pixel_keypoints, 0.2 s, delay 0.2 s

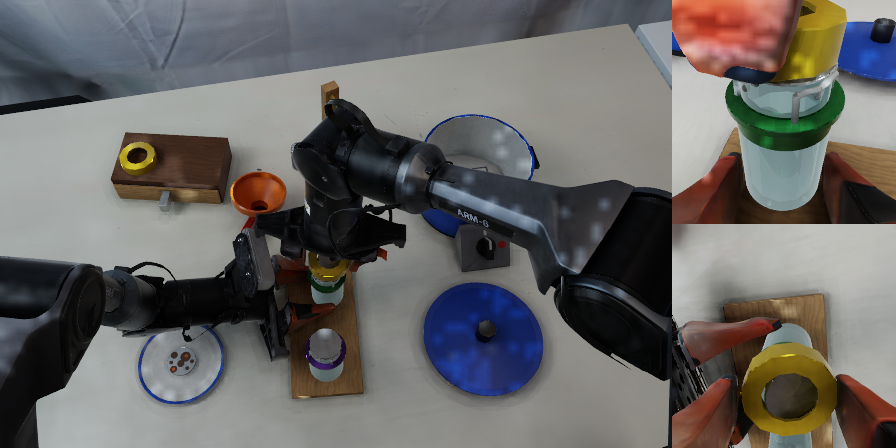R -8 39 721, -5 47 88, 100 7 2, 49. L -23 88 785, 91 -4 42, 26 83 -49, 41. Camera 743, 0 -52 -86

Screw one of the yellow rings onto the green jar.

R495479500473535510512574487 L393613500487627503478575497
